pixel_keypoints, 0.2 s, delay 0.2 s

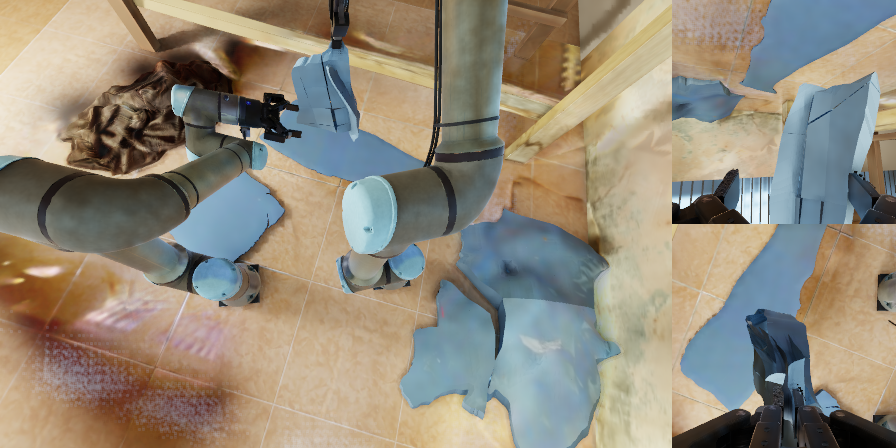R 1 -395 557, -5 31 95, 10 95 -31, 9. L -107 -305 770, 93 2 36, -10 -95 30, 88. Camera 980, 5 -31 -95

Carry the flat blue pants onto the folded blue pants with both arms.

R504133500500222498501232502 L423340509463328509465373509
